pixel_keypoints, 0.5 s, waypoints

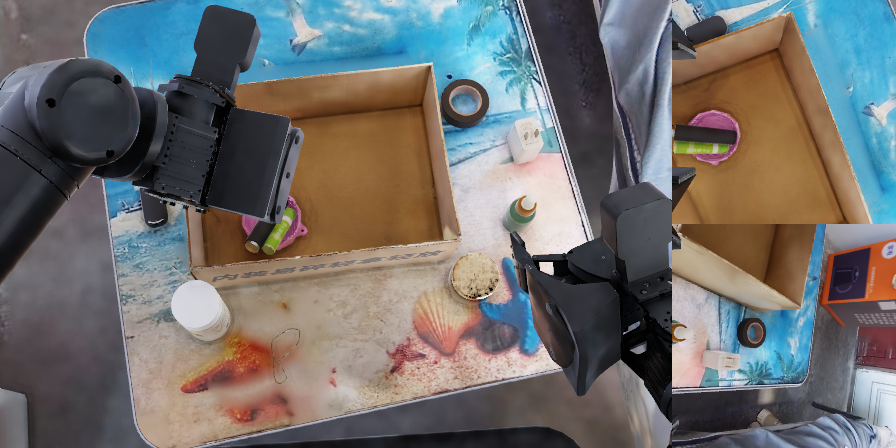R 225 -11 863, -26 -58 77, 94 -34 6, 105. L -109 -47 892, 7 7 100, 96 25 -9, 81. Camera 985, 0 -27 -96

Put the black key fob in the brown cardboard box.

L280386500362476488305363505
